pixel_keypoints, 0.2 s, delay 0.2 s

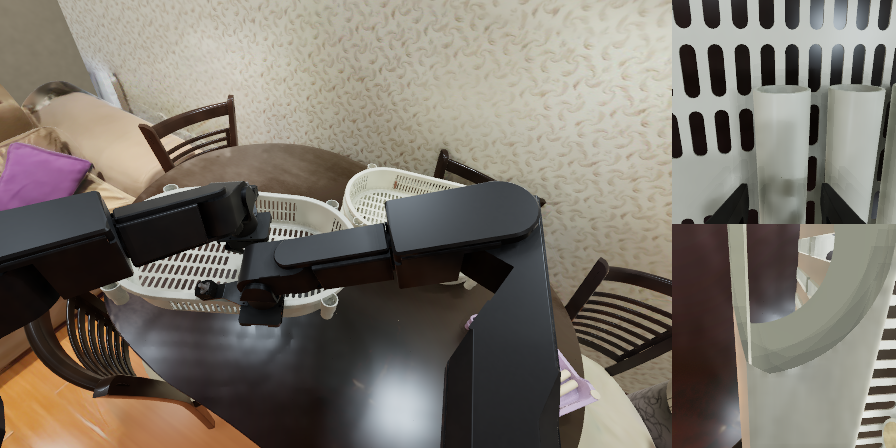R -132 168 580, -14 59 79, 0 -80 60, 12. L -175 58 675, 7 60 79, 100 -5 -6, 37. Camera 776, 14 -69 -71

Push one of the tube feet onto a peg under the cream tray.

R427591500429640506432624494 L405493519434541517411543517
